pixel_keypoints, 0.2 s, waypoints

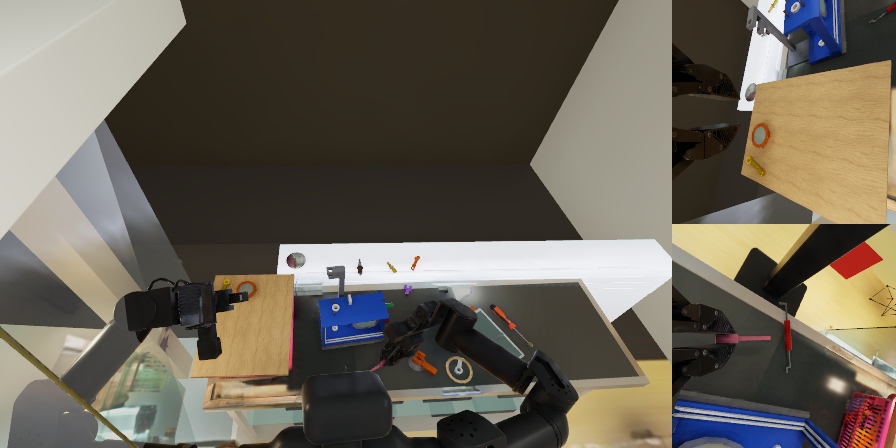R 167 456 1112, -44 77 46, -49 -64 59, 12. L -287 216 978, 13 14 98, -98 16 11, 31. Camera 1179, 2 -68 -73

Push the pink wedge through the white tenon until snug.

R576643449553677461551669456 L384616500393612500412608499
